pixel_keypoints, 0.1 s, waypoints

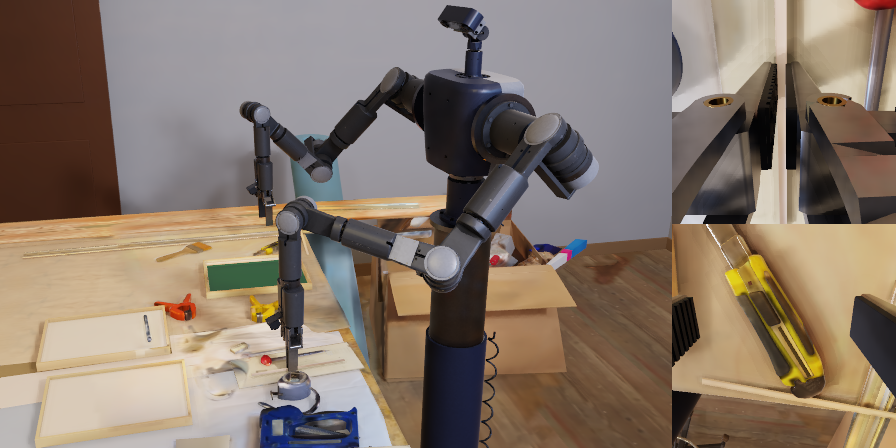R -218 -9 2276, 1 94 33, -34 -31 89, 74. L -98 308 1619, 0 94 35, -31 -33 89, 4. Camera 868, 0 -94 -34

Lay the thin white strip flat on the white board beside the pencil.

R429441500434503500427489500 L455636501456706499458711503
